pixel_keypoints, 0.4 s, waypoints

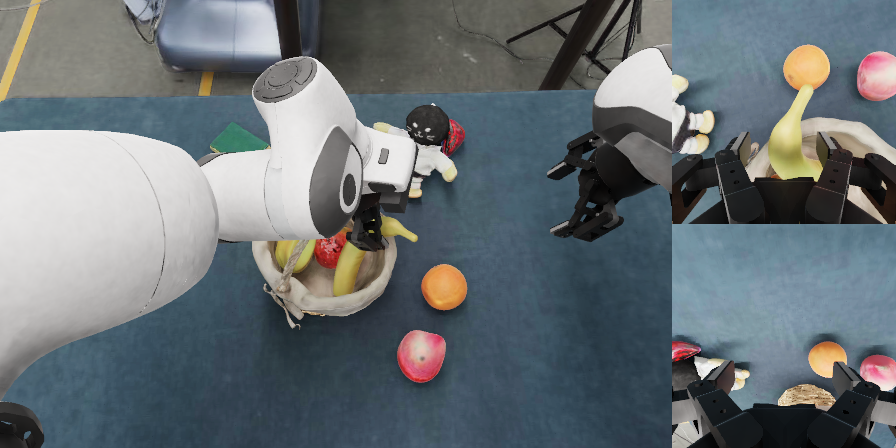R 320 -31 725, -33 35 88, -13 91 -40, 85. L 74 -3 757, 38 43 82, -25 90 -35, 59. Camera 857, -1 -41 -91

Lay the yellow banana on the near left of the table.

R787413500717422500721518500 L519451519540543518552469517
